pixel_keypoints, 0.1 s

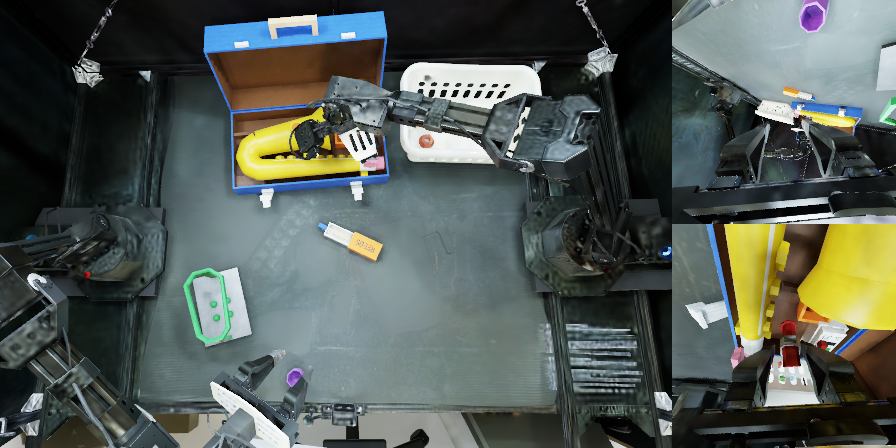R 64 -177 864, 26 14 96, -32 -92 22, 38. L -67 224 661, 55 -44 71, -84 -33 44, 49. Camera 860, -2 -22 -98

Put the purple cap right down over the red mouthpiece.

R517330461534386466523346467 L414815518439713527477737533
